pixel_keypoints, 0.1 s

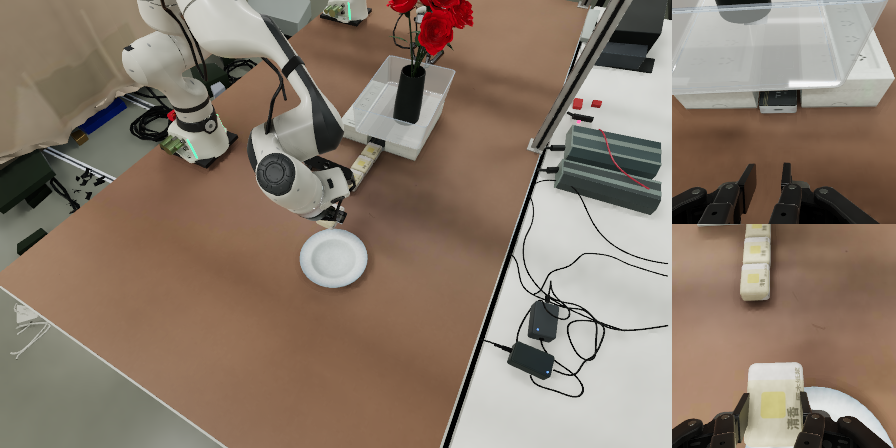R -18 -27 940, 25 15 96, 87 39 -29, 46. L 323 -596 1399, -29 91 30, -88 -37 28, 27. Camera 872, -2 -58 -81

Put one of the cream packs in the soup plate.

R482497474483500479509516477 L594222500576268501589274499
